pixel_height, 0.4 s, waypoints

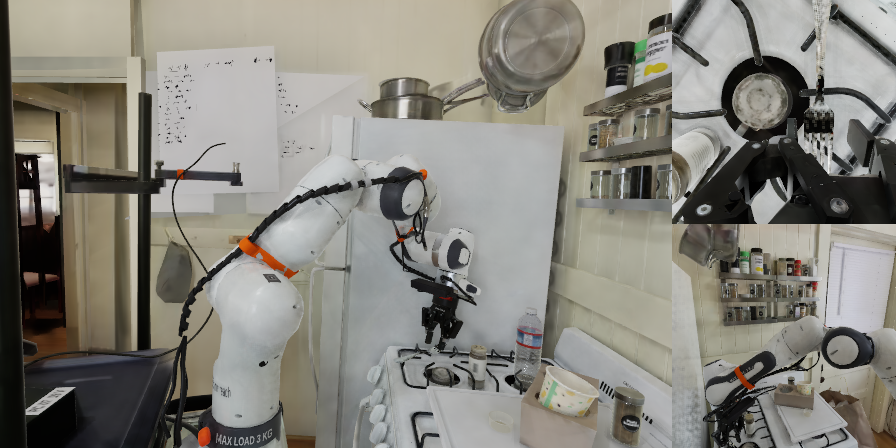R 316 430 1038, -21 97 -13, -52 1 85, 46. Camera 479, 0 8 100, 100 -5 0

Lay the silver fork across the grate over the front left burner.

R434320121499500502499
